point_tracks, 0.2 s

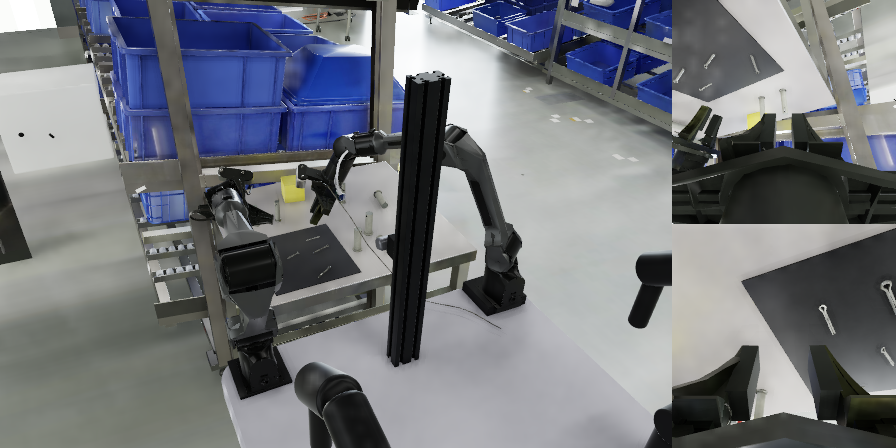R -56 -26 1487, -40 74 54, 4 60 -80, 36. L -221 -6 1294, -3 20 98, -99 -14 0, 15. Camera 870, 0 -83 -56
0: (332.9, 178.8, 1.423)
1: (314.9, 208.3, 1.509)
2: (315.0, 220.5, 1.465)
10: (232.5, 209.7, 1.176)
11: (232.9, 220.4, 1.293)
12: (247.9, 222.5, 1.294)

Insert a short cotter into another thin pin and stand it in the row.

0: (344.4, 170.3, 1.444)
1: (327.8, 192.4, 1.547)
2: (321.8, 205.1, 1.507)
10: (246.6, 197.8, 1.228)
11: (257.2, 213.0, 1.345)
12: (270.4, 217.4, 1.335)
